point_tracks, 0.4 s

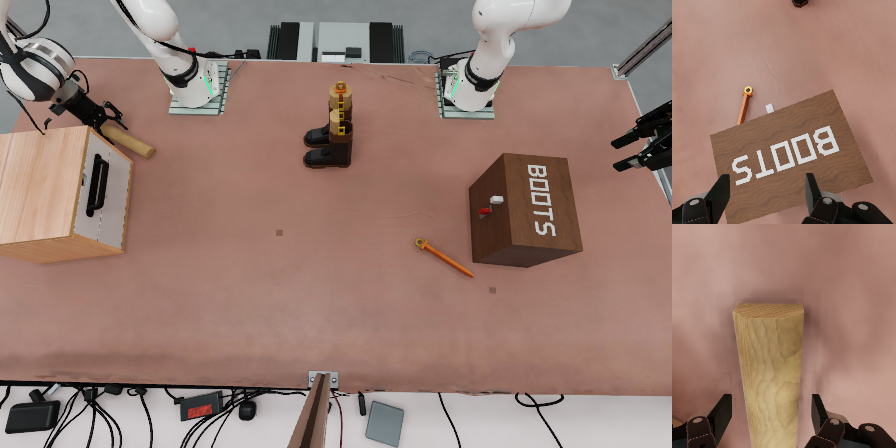R -796 -323 1080, 31 47 83, 49 -83 29, 70. L 575 -140 599, -40 33 86, 39 -78 48, 65. Camera 936, 0 -32 -95
0: (85.9, 110.0, 0.981)
1: (110.3, 145.0, 1.067)
2: (127.5, 126.8, 1.093)
10: (705.1, 117.8, 0.496)
11: (616.9, 141.7, 0.620)
12: (619.8, 170.0, 0.579)

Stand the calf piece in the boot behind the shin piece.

0: (87.4, 111.1, 0.985)
1: (111.4, 145.8, 1.072)
2: (128.4, 127.4, 1.098)
10: (705.0, 117.8, 0.496)
11: (616.9, 141.8, 0.620)
12: (619.7, 169.9, 0.579)
